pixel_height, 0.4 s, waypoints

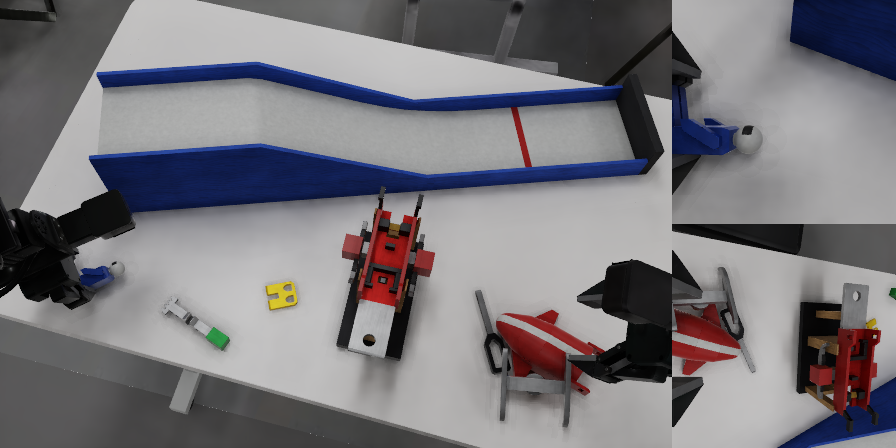R 269 695 217, -45 86 25, 25 -15 96, 59. L -347 831 339, 1 97 23, 44 20 -87, 54. Camera 853, 0 90 44, 100 0 0

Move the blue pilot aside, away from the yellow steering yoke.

R588331158498499500501 L075275020499500499518
